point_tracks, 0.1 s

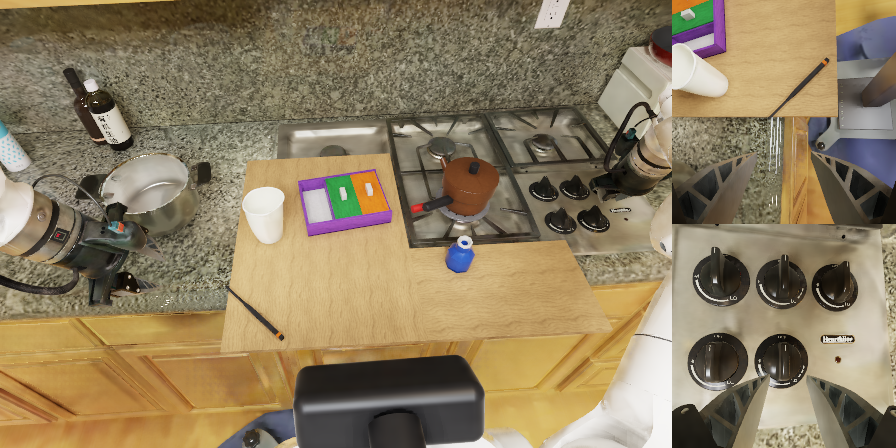R 583 -49 858, 16 37 92, 98 -15 -11, 31. L -280 74 628, 36 39 84, 8 89 -45, 43. Camera 722, -3 -65 -76
0: (641.6, 173.4, 0.748)
1: (598.8, 202.5, 0.861)
2: (624.4, 198.7, 0.855)
10: (87.1, 244.9, 0.527)
11: (153.0, 291.7, 0.614)
12: (157.9, 253.2, 0.642)

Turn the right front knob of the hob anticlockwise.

0: (641.7, 173.4, 0.748)
1: (599.0, 202.5, 0.861)
2: (624.3, 198.7, 0.855)
10: (81.3, 245.2, 0.523)
11: (148.2, 292.4, 0.610)
12: (153.2, 253.4, 0.638)
